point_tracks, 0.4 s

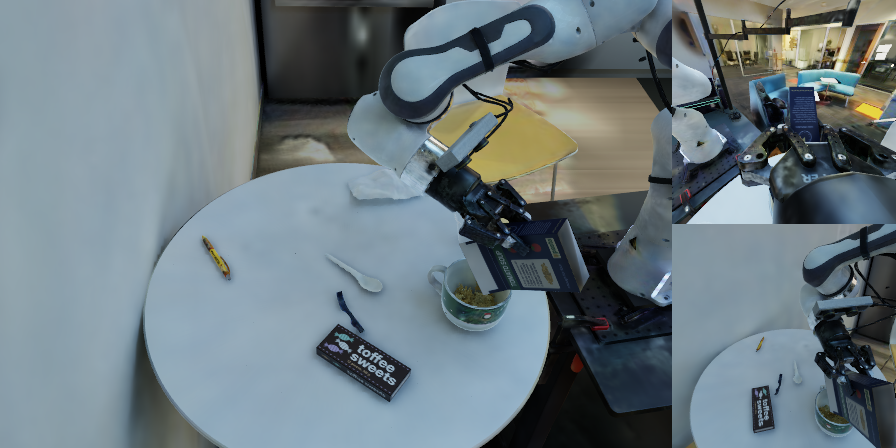R 300 22 975, 78 59 -21, -58 55 -60, 44. Camera 922, 1 -72 -69
0: (465.3, 193.6, 1.000)
1: (536.5, 226.9, 0.994)
2: (520.5, 250.1, 0.956)

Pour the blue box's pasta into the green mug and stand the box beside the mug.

0: (451.8, 190.6, 1.012)
1: (521.4, 223.8, 0.984)
2: (515.6, 232.3, 0.970)
